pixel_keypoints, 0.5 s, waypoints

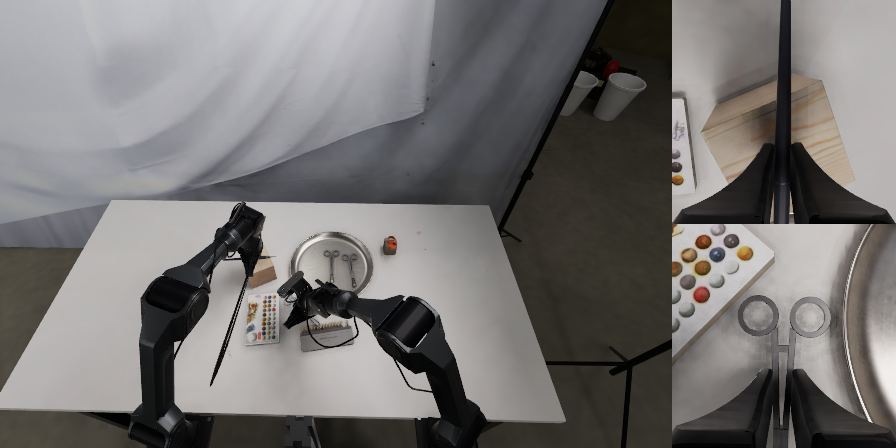R -99 237 997, -35 30 89, 68 -57 46, 11. L -244 96 1013, -16 48 86, -6 -88 48, 8. Camera 956, 0 -63 -78

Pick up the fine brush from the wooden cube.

R478618500463627502469620497 L416528515418551511417560515
